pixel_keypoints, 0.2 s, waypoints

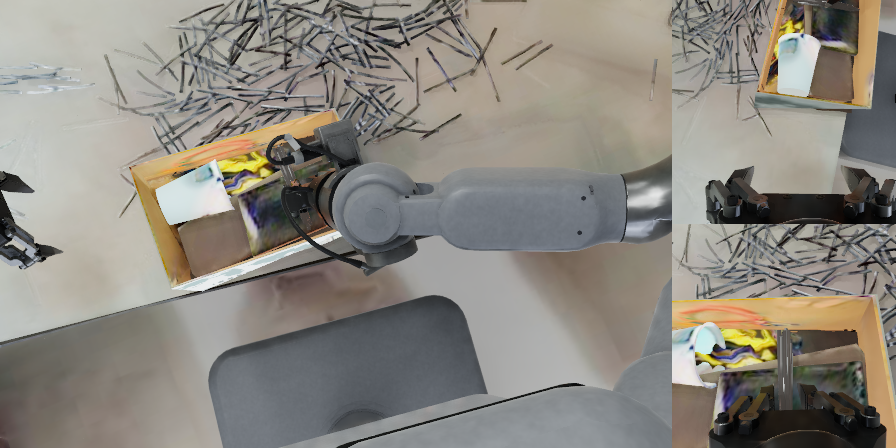R -56 -52 1143, -34 -11 93, 90 -34 29, 23. L -357 -3 1003, 28 12 95, 48 84 -24, 87. Camera 1199, 0 -16 -99

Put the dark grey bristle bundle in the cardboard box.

R488454500445453500475436501 L145477500229553499192440501
